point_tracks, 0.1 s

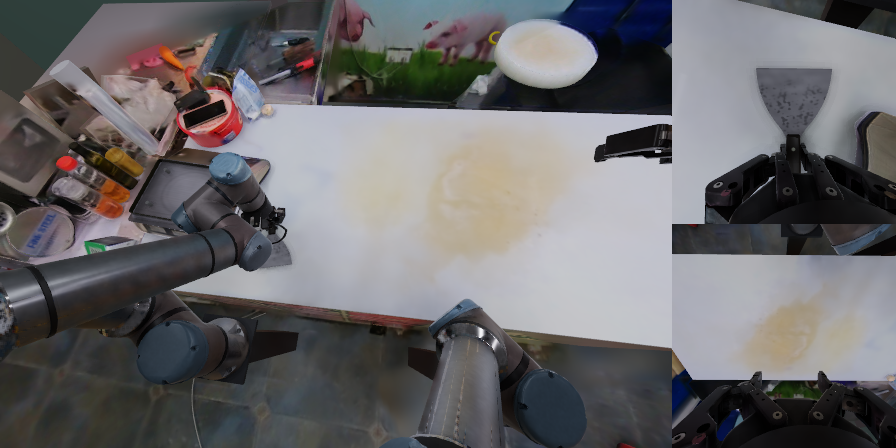R 452 -106 384, 10 -8 99, -99 -8 10, 88. L -213 5 814, 6 40 91, -99 13 1, 25. Camera 752, -7 -40 -91
0: (748.0, 133.5, 0.265)
1: (667.5, 156.9, 0.379)
2: (590.4, 153.4, 0.389)
10: (258.4, 208.7, 0.704)
11: (264.3, 226.4, 0.814)
12: (277.9, 224.7, 0.814)

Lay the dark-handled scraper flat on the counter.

10: (258.5, 208.7, 0.705)
11: (267.4, 226.0, 0.814)
12: (274.9, 225.0, 0.814)
